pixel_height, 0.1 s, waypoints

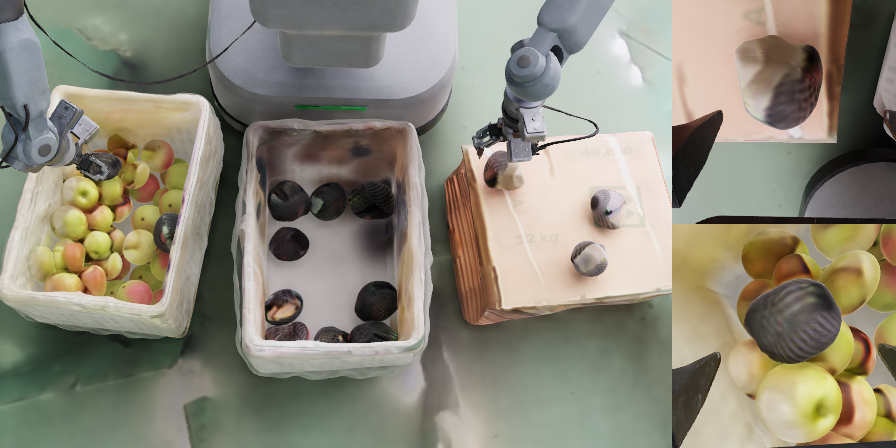R -495 1695 752, 11 96 26, 83 6 -55, 101. L 374 1606 735, 2 100 -8, -99 1 -12, 98. Camera 1924, 2 94 34, 100 -2 0

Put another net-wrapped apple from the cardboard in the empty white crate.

R090162229500500500501 L504154317500500500501
